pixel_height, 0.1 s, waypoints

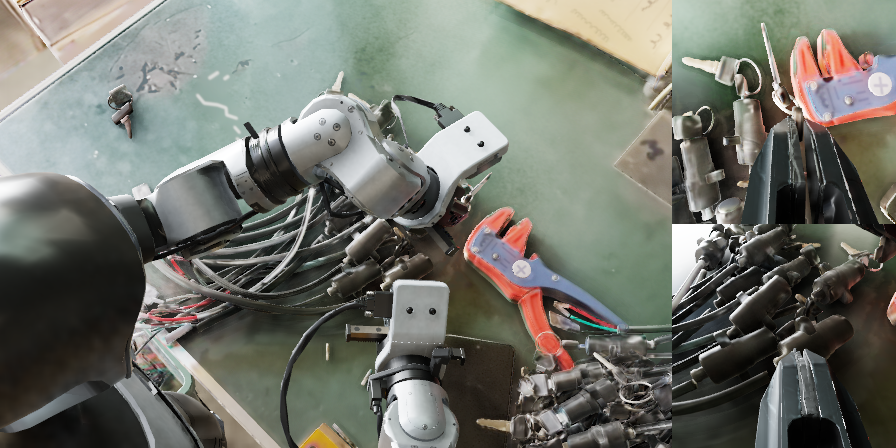R 65 717 281, -3 41 91, 100 9 -1, 0. L 123 686 355, 51 83 24, 54 -9 -84, 4. Camera 758, 0 90 45, 100 0 0

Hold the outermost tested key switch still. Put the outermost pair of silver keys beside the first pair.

R405293064505499499500 L459209080499500498496
